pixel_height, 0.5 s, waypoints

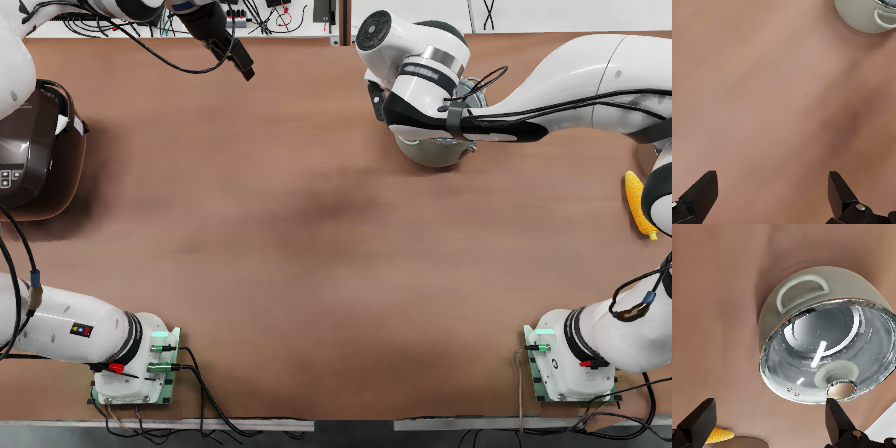R 218 793 588, 46 87 18, -24 -8 97, 90. L -221 662 610, 19 98 4, 73 -11 -67, 90. Camera 1060, -2 93 36, 100 2 0

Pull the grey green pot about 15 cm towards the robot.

R398123224495459491500 L261073389505517491500
